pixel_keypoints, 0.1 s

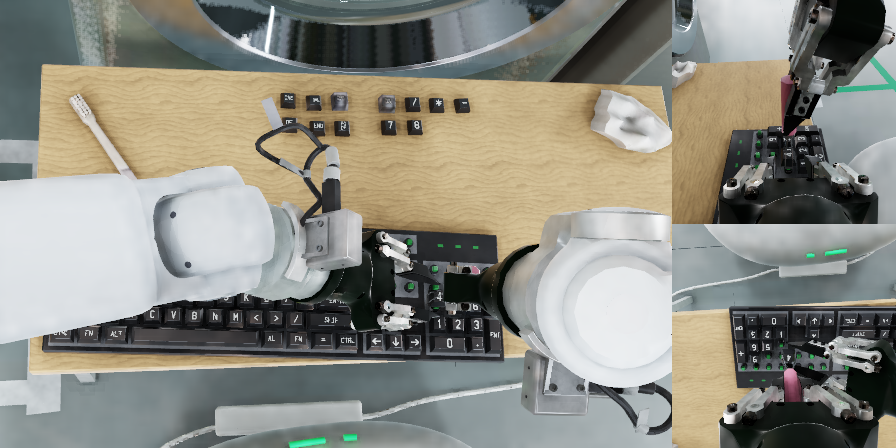R 114 57 799, -19 3 98, -98 -5 -19, 14. L 97 75 849, 65 23 72, 0 95 -30, 32. Camera 1235, 19 -30 -94

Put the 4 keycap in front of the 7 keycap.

R669598497630590496610589499 L521579500597652500595571501
